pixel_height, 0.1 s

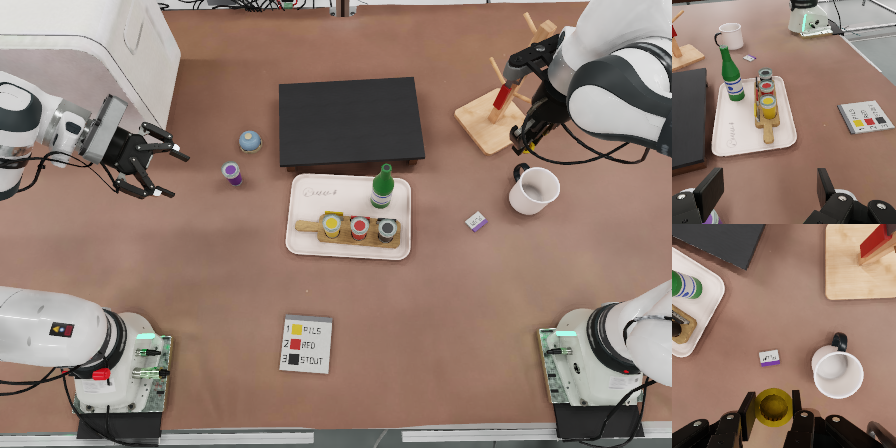R 359 745 445, -1 100 -3, 86 2 52, 34. L -325 777 395, 77 62 -19, -24 0 -97, 78. Camera 1037, -1 94 35, 100 2 0

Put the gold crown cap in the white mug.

R545143286503491499466 L179177260500500500499
